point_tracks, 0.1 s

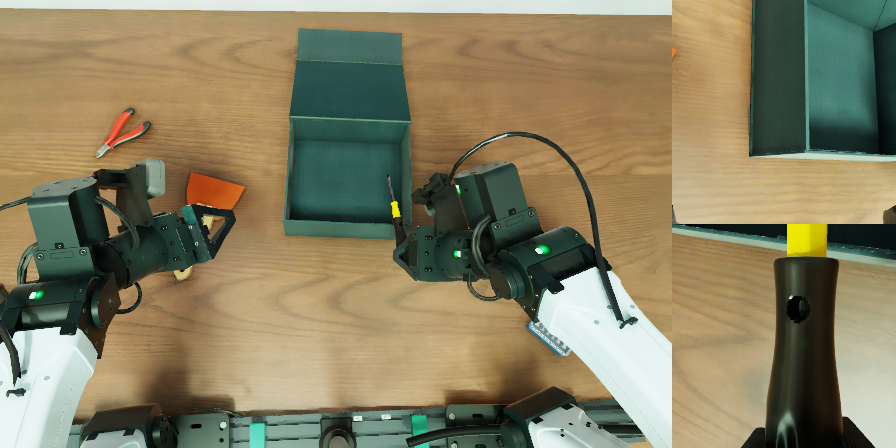R 98 42 683, -54 9 84, 84 6 53, 19. L -171 -2 646, 50 -33 80, 82 -13 -56, 69. Camera 785, 4 -32 -95
0: (473.3, 250.9, 0.582)
1: (395.5, 254.2, 0.673)
2: (417.3, 254.9, 0.693)
10: (128.7, 256.9, 0.550)
11: (228.9, 217.3, 0.621)
12: (183.6, 226.5, 0.671)

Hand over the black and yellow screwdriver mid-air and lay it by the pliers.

0: (450.9, 243.7, 0.583)
1: (372.5, 245.3, 0.667)
2: (382.7, 247.1, 0.680)
10: (130.2, 228.9, 0.551)
11: (237.3, 204.9, 0.612)
12: (200.1, 214.4, 0.668)
